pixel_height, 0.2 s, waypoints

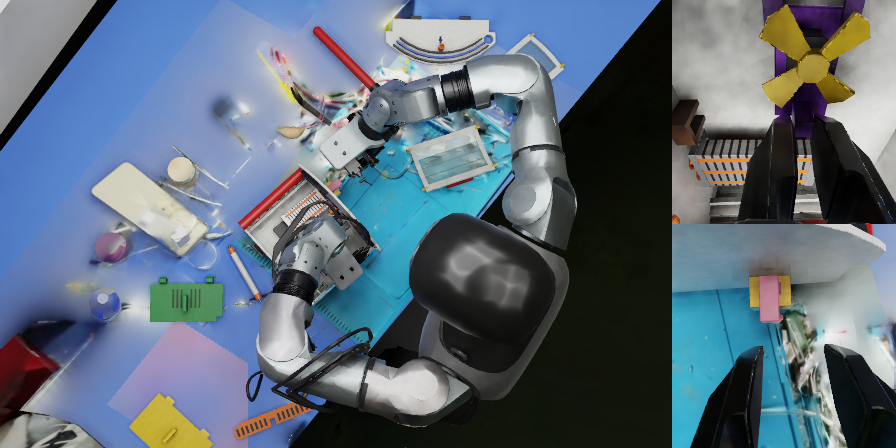R 16 1138 309, -39 87 -31, -62 1 79, 32. L -45 1173 187, -17 98 14, -76 -4 -65, 10. Camera 1206, 0 98 18, 100 0 0

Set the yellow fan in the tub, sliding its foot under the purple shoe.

R345163069501500500501 L311241032500499500490
